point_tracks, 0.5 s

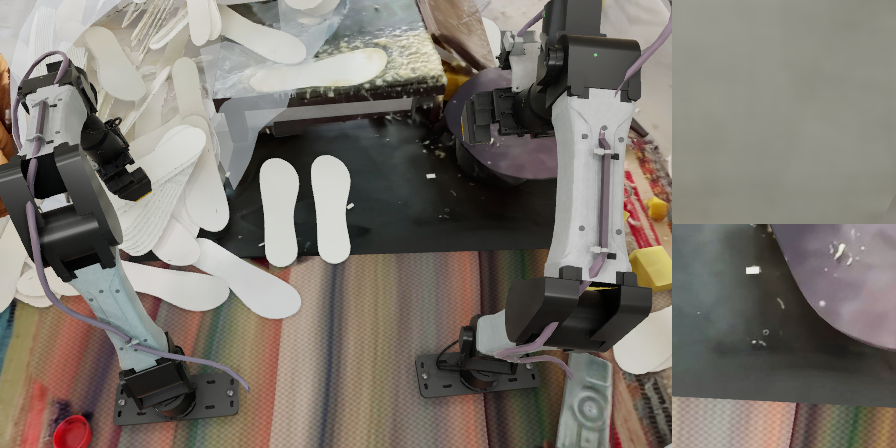R 253 -143 748, -3 5 100, 100 -9 3, 94. L -383 -95 956, 10 37 92, -57 -74 35, 87. Camera 893, -1 -51 -86
0: (545.8, 102.4, 0.628)
1: (471.2, 129.3, 0.746)
2: (548.2, 122.5, 0.750)
10: (95.6, 139.3, 0.845)
11: (117.8, 152.9, 0.975)
12: (142.7, 193.3, 0.937)

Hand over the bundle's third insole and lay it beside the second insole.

0: (545.9, 102.3, 0.628)
1: (471.2, 129.1, 0.746)
2: (548.3, 122.3, 0.749)
10: (96.0, 140.0, 0.847)
11: (118.5, 154.1, 0.976)
12: (142.6, 193.1, 0.940)
